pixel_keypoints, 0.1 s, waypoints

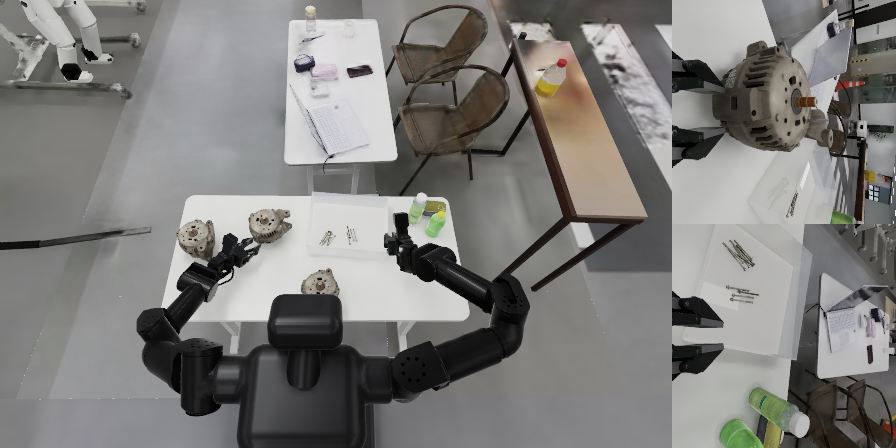R 202 47 1376, -13 -26 96, 99 -13 10, 18. L -330 82 1508, 53 -40 75, 80 53 -28, 37. Camera 1430, 3 -49 -87

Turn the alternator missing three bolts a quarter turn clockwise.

R564535500548520500560518500 L395552493424538492412523494
